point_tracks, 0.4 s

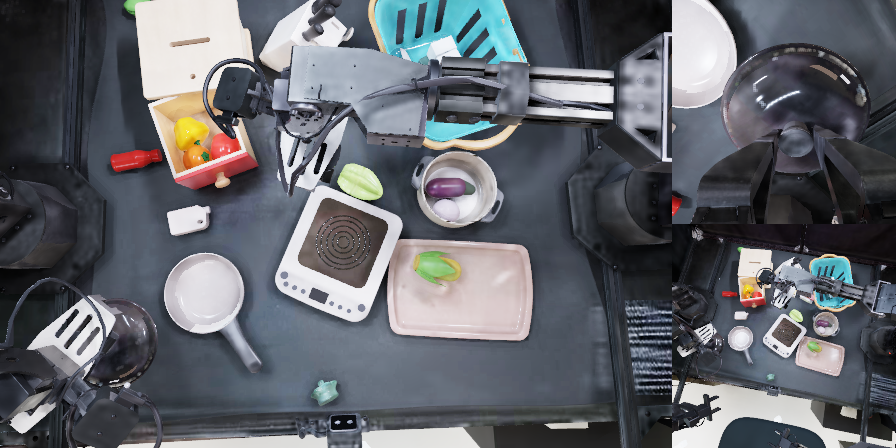R -13 -107 580, 3 3 100, -30 95 -2, 60. L -302 157 563, 1 13 99, -61 79 -9, 21. Camera 699, 0 -13 -99
0: (320.3, 119.4, 0.460)
1: (335.0, 115.4, 0.581)
2: (317.1, 172.2, 0.579)
10: (38.2, 363.3, 0.444)
11: (92.0, 358.7, 0.561)
12: (112.9, 332.7, 0.565)

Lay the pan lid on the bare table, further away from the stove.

0: (289.5, 98.9, 0.460)
1: (311.5, 99.5, 0.581)
2: (293.3, 156.1, 0.579)
10: (58.0, 361.8, 0.501)
11: (106.5, 351.1, 0.620)
12: (117.1, 341.0, 0.621)
